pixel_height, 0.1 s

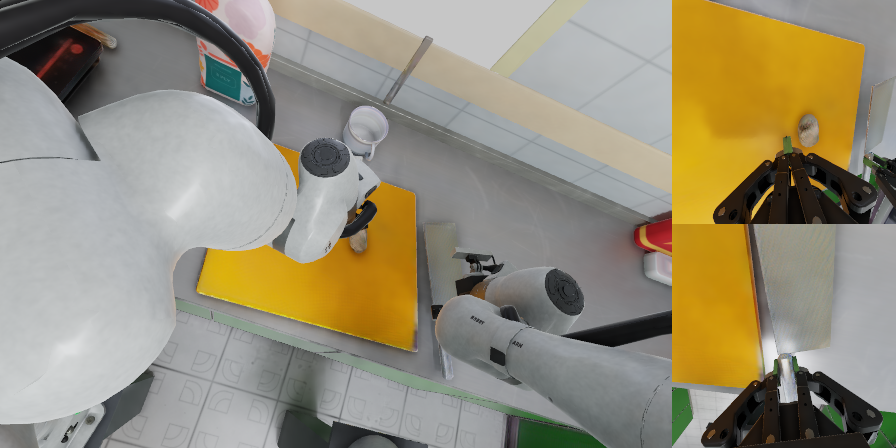R 468 804 85, 0 100 -1, 100 0 6, 24. L 235 807 256, 33 94 -2, 94 -33 -5, 0. Camera 848, 26 91 31, 96 -27 0

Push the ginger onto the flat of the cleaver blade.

R440315034500502500477 L339232038500500500500
